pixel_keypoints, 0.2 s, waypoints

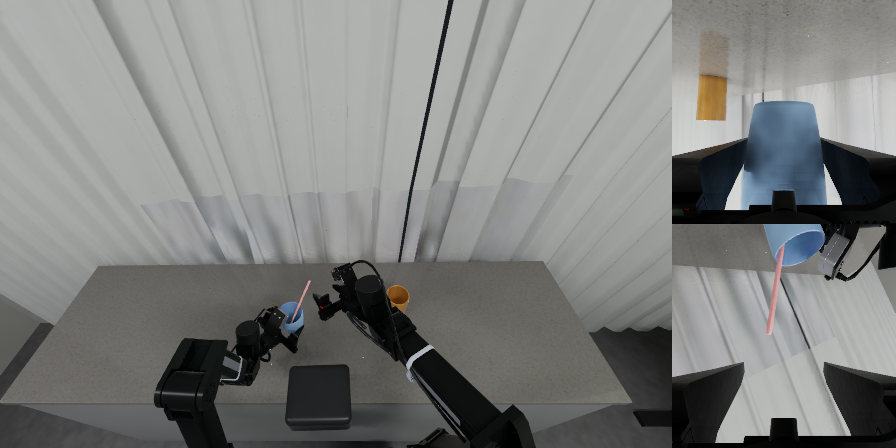R -27 187 768, -69 -12 71, -72 19 -67, 71. L -142 326 934, 59 -25 77, -78 -42 46, 71. Camera 1043, -3 -70 -71

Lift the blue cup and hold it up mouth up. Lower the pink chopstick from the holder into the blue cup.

R524624491504593495477614487 L427686522447644514463664523
